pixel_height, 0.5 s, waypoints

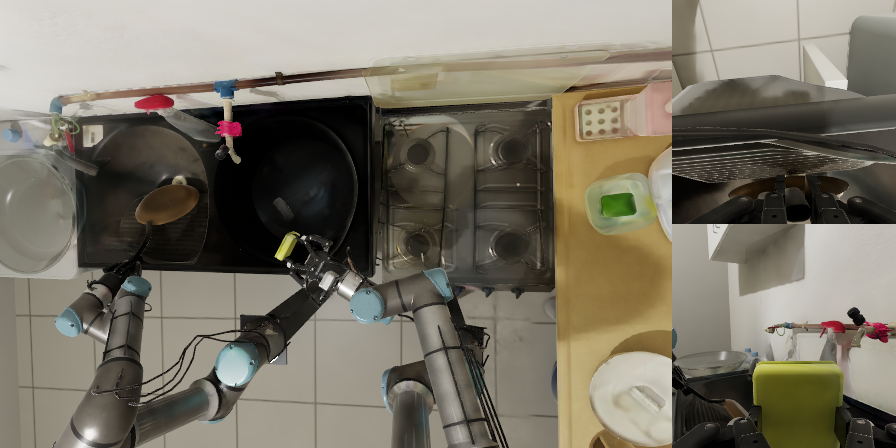R -341 1062 -117, -87 12 48, 49 1 87, 59. L -948 1258 -196, 4 88 47, -100 0 9, 20. Camera 1320, -20 98 -5, 98 20 0

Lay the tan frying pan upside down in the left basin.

R290247258500500500460 L138252037500507500480
